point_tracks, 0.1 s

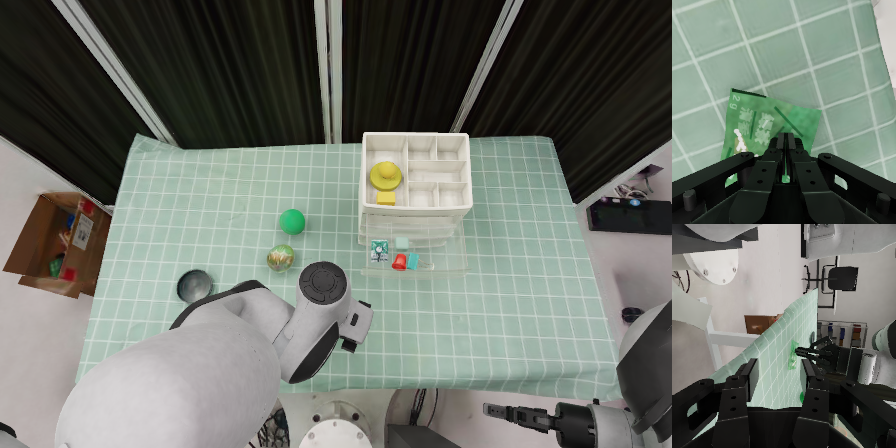R 301 356 700, -93 -4 37, -32 -42 -85, 38. L -26 233 815, -2 46 89, -37 82 -43, 1. Camera 869, -1 -38 -92
0: (566.6, 425.6, 0.656)
1: (493.0, 410.3, 0.725)
2: (494.4, 410.9, 0.675)
10: (324.1, 315.9, 0.709)
11: (322.4, 333.1, 0.811)
12: (326.1, 324.0, 0.820)

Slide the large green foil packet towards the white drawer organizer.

0: (566.7, 425.5, 0.656)
1: (493.1, 410.3, 0.725)
2: (494.5, 410.9, 0.675)
10: (342.3, 325.9, 0.706)
11: (339.2, 342.8, 0.807)
12: (341.9, 333.9, 0.816)
